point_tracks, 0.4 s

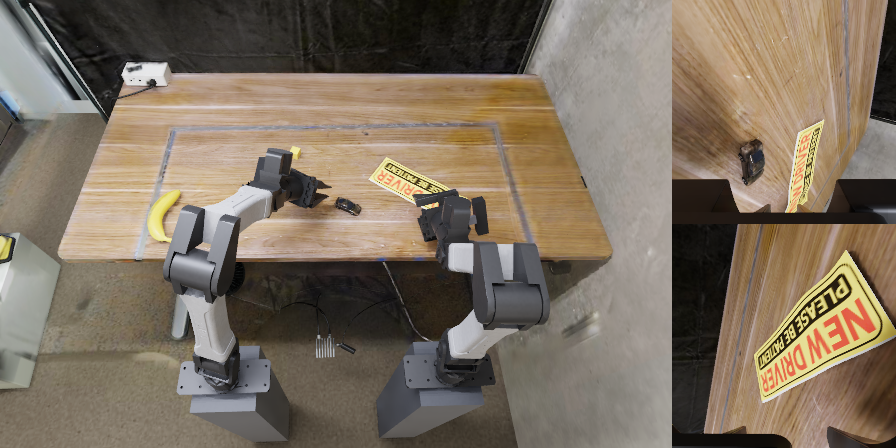R 215 -41 1080, -1 -49 87, 27 84 48, 70. L -24 -84 1058, 46 -16 87, 29 -90 -32, 23. Camera 965, 2 -52 -85
0: (427.2, 231.7, 0.976)
1: (414.7, 193.6, 1.059)
2: (420.8, 222.9, 1.102)
10: (301.5, 196.4, 0.953)
11: (328.9, 183.7, 1.051)
12: (324.2, 199.1, 1.065)

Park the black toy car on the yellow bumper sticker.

0: (424.0, 232.7, 0.988)
1: (397.7, 197.2, 1.063)
2: (415.0, 219.0, 1.112)
10: (278.6, 208.1, 0.940)
11: (307.1, 192.9, 1.038)
12: (303.0, 208.8, 1.052)
